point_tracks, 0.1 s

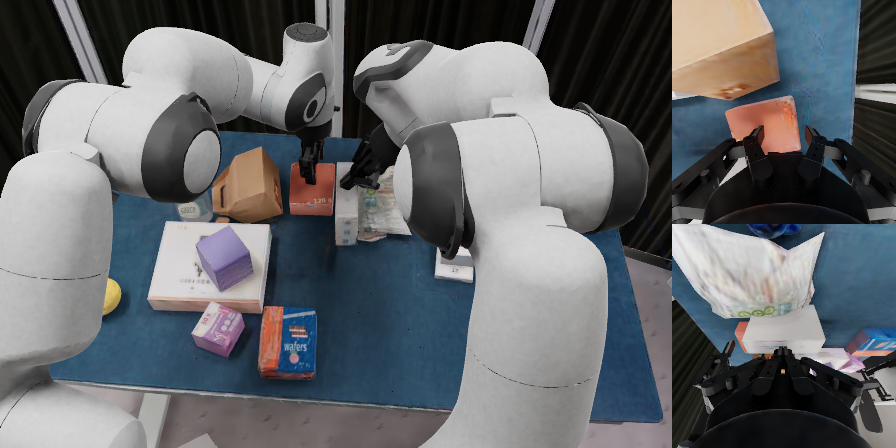R 25 -82 1156, -58 48 66, -1 80 -59, 1. L -44 -119 1262, 1 59 80, 20 -79 58, 63. Camera 1007, -1 -59 -81
0: (389.7, 144.7, 1.077)
1: (349.3, 176.5, 1.162)
2: (349.4, 185.0, 1.150)
10: (312.3, 124.3, 1.165)
11: (319.2, 152.0, 1.286)
12: (310.2, 181.5, 1.238)

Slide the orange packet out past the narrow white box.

0: (389.3, 147.4, 1.084)
1: (349.1, 178.6, 1.169)
2: (349.1, 186.9, 1.157)
10: (314.0, 129.0, 1.170)
11: (320.9, 154.4, 1.293)
12: (311.0, 187.3, 1.240)
